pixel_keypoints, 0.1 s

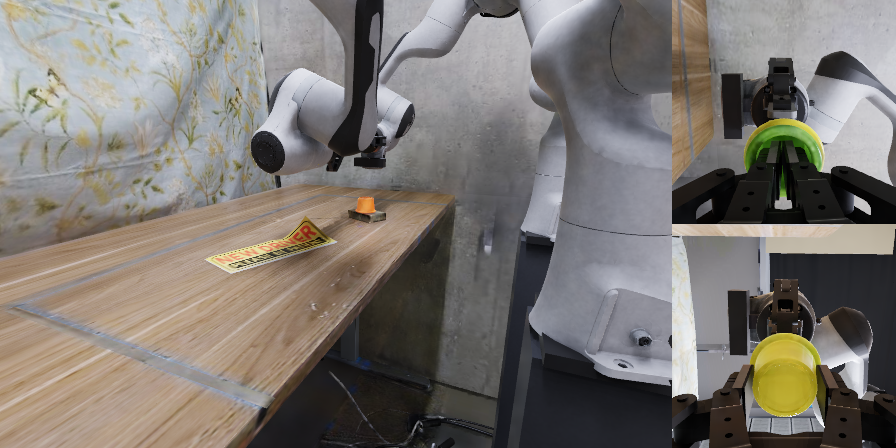R 41 -210 936, -41 23 -88, 91 11 -40, 39. L 17 -197 889, 40 -25 88, -2 -97 -26, 4. Camera 254, 0 -97 -25

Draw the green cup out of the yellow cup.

R534375504513377497521378513 L480384463503359462503401473
